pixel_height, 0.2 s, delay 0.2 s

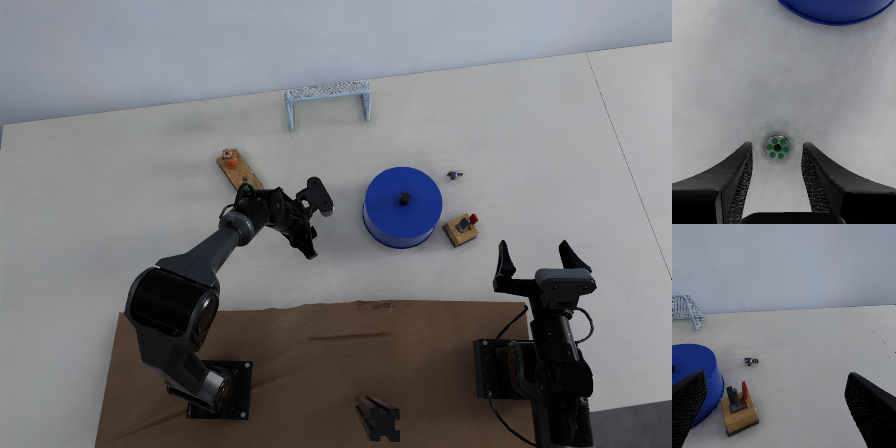R 341 779 221, 1 27 96, 100 1 -1, 100. L -74 940 316, 27 95 14, 47 0 -89, 37. Camera 991, -1 95 33, 100 1 0

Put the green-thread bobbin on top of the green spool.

R534249213 L308231031500500500501
